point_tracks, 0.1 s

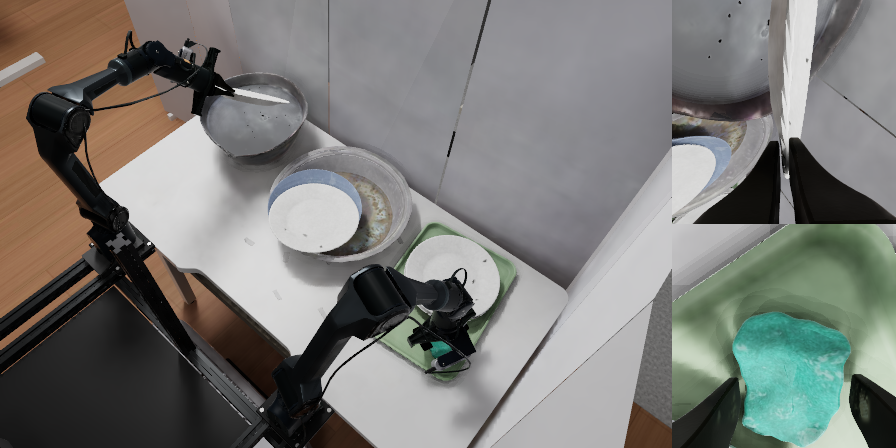R 235 266 1232, 2 54 84, -91 36 -22, 67. L -268 -330 1331, 64 16 75, 29 -96 -5, 6. Camera 1198, 0 -55 -83
0: (445.6, 318.7, 1.131)
1: (453.6, 331.4, 1.242)
2: (421.0, 346.8, 1.223)
10: (188.0, 74.3, 1.241)
11: (230.2, 87.2, 1.331)
12: (227.3, 97.1, 1.332)

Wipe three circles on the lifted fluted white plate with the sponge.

0: (444.5, 320.5, 1.133)
1: (452.1, 333.5, 1.244)
2: (419.7, 349.1, 1.223)
10: (188.2, 74.8, 1.241)
11: (230.4, 89.1, 1.329)
12: (228.1, 96.8, 1.330)
